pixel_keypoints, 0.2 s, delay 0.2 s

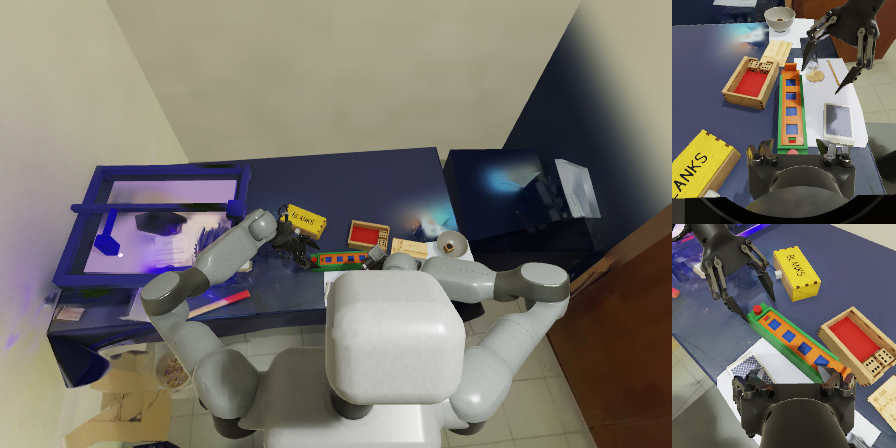R 69 155 1369, -36 10 93, 69 -64 34, 89. L -63 120 1401, 61 38 70, 5 86 -51, 74. Camera 1347, -1 -50 -86

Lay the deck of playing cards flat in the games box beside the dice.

R526574504503610486511563501 L460531498484568496483529499
